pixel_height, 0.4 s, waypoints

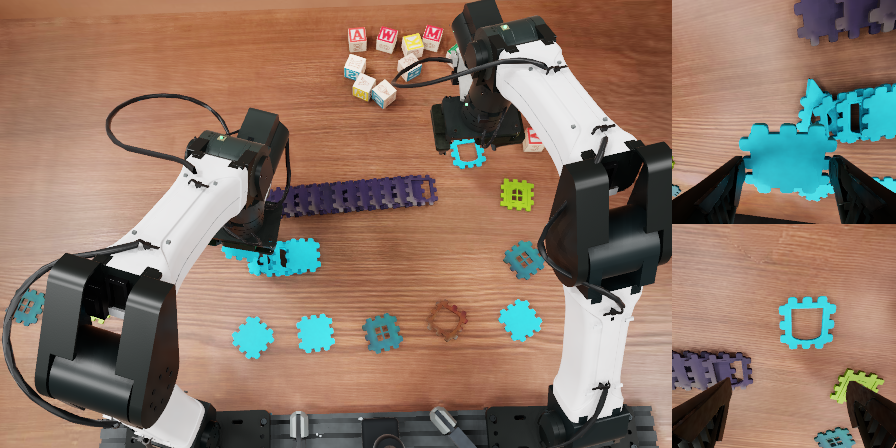R 180 806 391, -2 100 0, 100 2 8, 79. L -162 805 237, -17 98 -6, 98 17 -13, 52. Camera 887, -3 95 31, 100 3 0

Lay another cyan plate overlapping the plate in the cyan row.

R479142076499497498501 L280250081508479506496
